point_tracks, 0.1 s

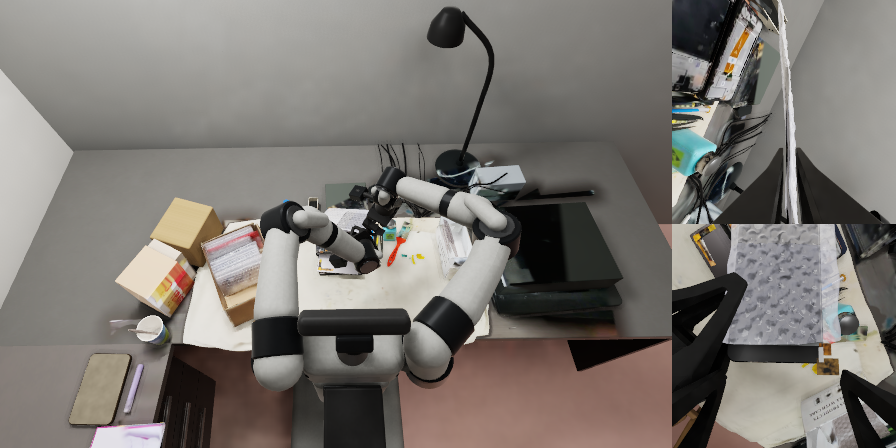R 134 -5 1156, -7 47 88, 52 -74 43, 89. L 62 18 1190, -21 -54 81, -47 -67 -57, 10. Camera 1226, -1 -52 -85
0: (386.7, 202.1, 1.050)
1: (371.0, 235.6, 1.133)
2: (387.6, 209.5, 1.179)
10: (366.2, 252.8, 1.093)
11: (353.6, 226.7, 1.182)
12: (357.8, 232.9, 1.199)

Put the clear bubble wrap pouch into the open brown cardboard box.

0: (386.0, 202.2, 1.050)
1: (370.3, 236.0, 1.132)
2: (387.0, 209.6, 1.179)
10: (366.2, 252.8, 1.093)
11: (354.3, 227.7, 1.184)
12: (357.1, 231.9, 1.196)
